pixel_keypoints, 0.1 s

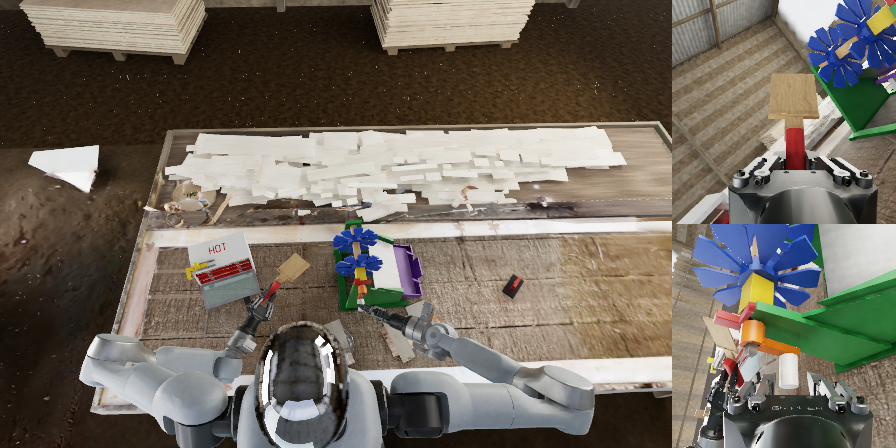R 90 286 1315, -76 -20 61, 50 43 76, 38. L -221 224 1356, 42 -76 50, 70 62 35, 22. Camera 1412, 2 -55 -84

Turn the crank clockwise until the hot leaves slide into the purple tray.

R556641500524621510527624488 L420638500440596497436592503
